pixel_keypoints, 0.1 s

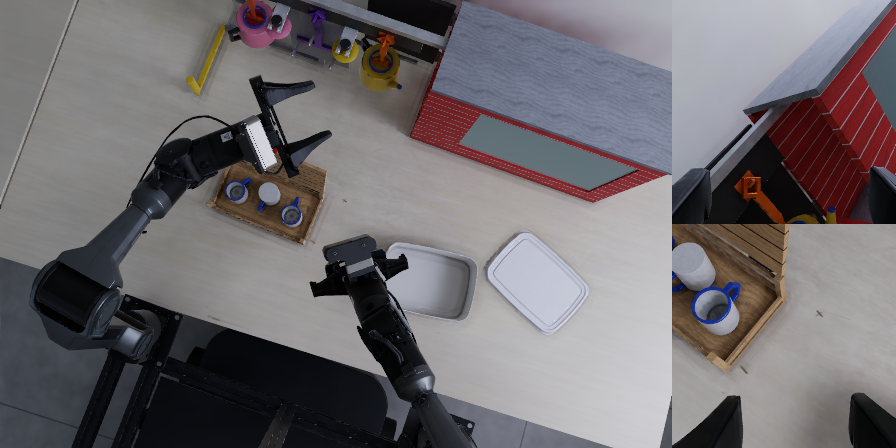R 24 53 1066, -20 -45 87, 96 -27 8, 50. L -31 -171 941, 93 -37 3, 32 83 45, 76. Camera 1232, 0 -12 -99

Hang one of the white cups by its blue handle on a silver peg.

R485567538459526541501519539 L413349477494365494486283482
